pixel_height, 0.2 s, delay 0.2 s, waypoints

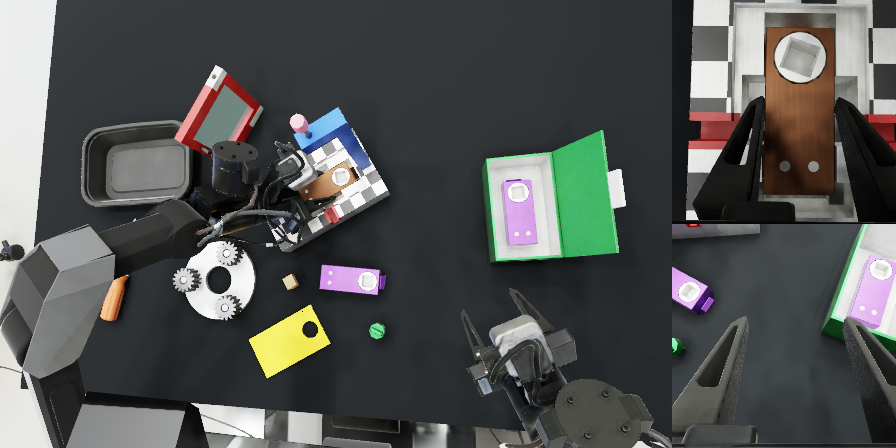R 61 554 -39, -34 58 74, 91 0 41, 55. L -180 692 143, 60 73 33, 47 0 -88, 40. Camera 730, -22 97 11, 98 22 0

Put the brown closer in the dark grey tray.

R491308176501500500501 L321188040499500501460
